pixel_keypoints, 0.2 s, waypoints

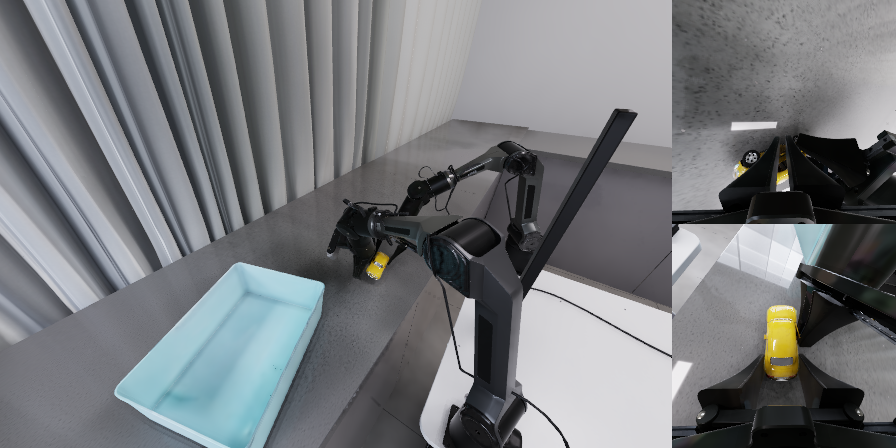R 142 101 766, -50 87 1, -85 -49 21, 42. L 95 101 743, 27 50 82, 31 -86 42, 7. Camera 533, 0 -83 -55

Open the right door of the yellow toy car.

R567499499554557501539543499 L521526495529549495530557498
